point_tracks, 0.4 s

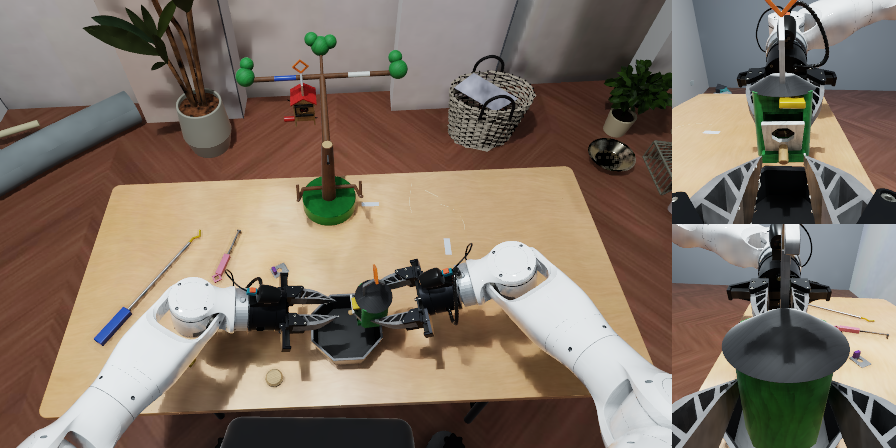R 74 150 918, -93 26 25, -8 -81 57, 56. L -5 162 920, 98 4 21, 9 82 -57, 28. Camera 974, -1 -57 -82
0: (439.7, 290.1, 0.889)
1: (378.4, 324.2, 0.897)
2: (373.3, 286.9, 0.940)
10: (268.3, 311.4, 0.895)
11: (334.6, 323.7, 0.906)
12: (332.4, 300.0, 0.934)

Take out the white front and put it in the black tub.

0: (439.7, 290.3, 0.889)
1: (376.9, 314.0, 0.908)
2: (374.5, 296.6, 0.929)
10: (268.6, 311.7, 0.900)
11: (334.3, 324.5, 0.913)
12: (332.1, 300.6, 0.941)
